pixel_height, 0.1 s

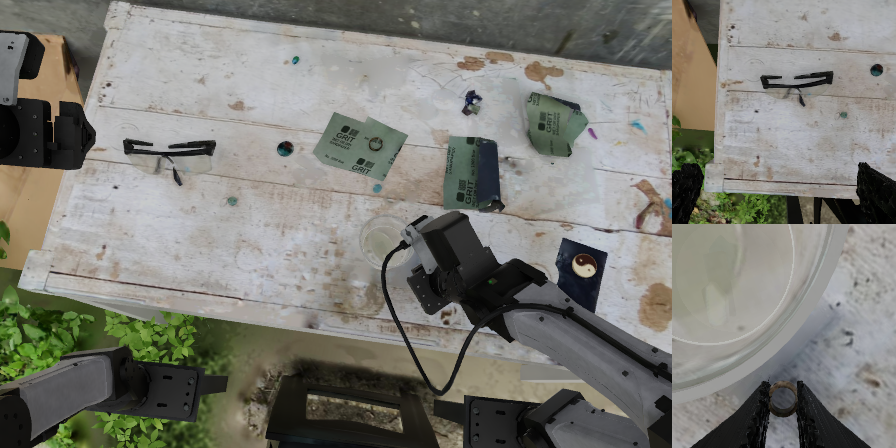R 156 791 166, -20 93 29, 84 1 55, 18. L -321 503 267, 4 89 45, 100 0 -9, 94. Camera 806, 1 95 30, 100 -1 0

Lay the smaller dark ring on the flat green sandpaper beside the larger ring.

R430271050499500499497 L047133303500500500500
